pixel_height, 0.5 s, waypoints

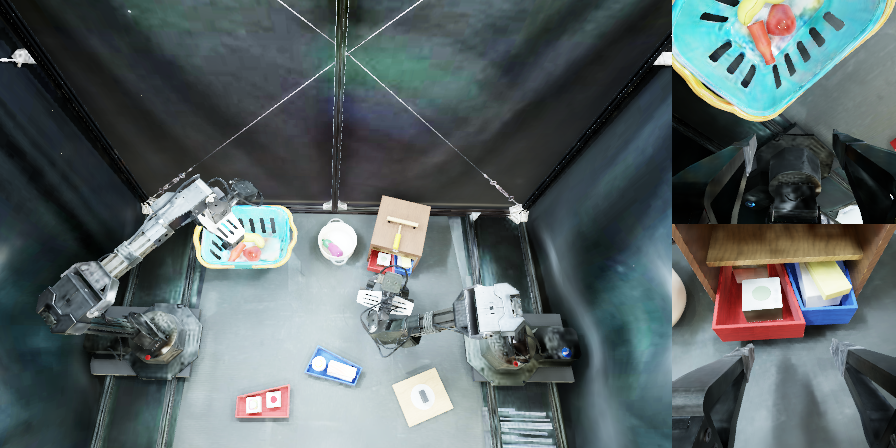R 172 1200 397, 21 52 83, 97 1 -26, 61. L -271 998 436, -2 100 -2, 74 0 -67, 62. Camera 1252, 1 90 43, 100 -2 0

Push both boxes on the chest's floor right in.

R389282045500499498501 L221239254500500500499
